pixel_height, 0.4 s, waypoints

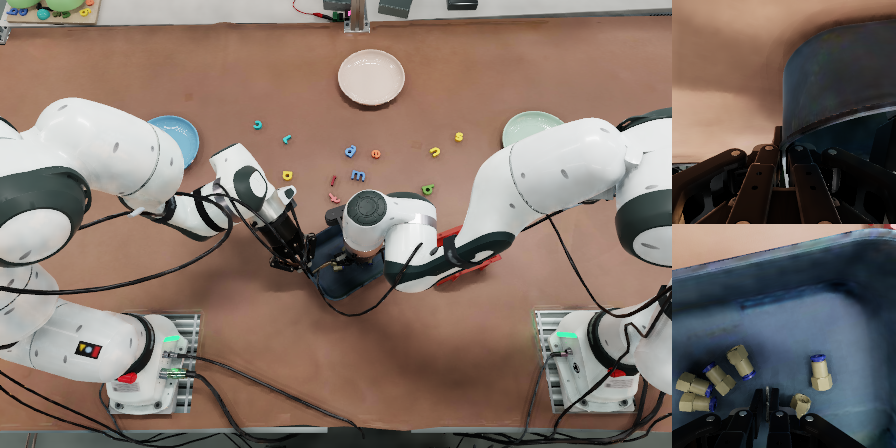R 41 1019 255, 0 100 -1, 94 0 34, 11. L -86 975 213, 46 66 -59, 85 -14 50, 5. Camera 1034, -2 94 33, 100 2 0

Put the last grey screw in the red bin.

R359260015500500499490 L309273058500500500495
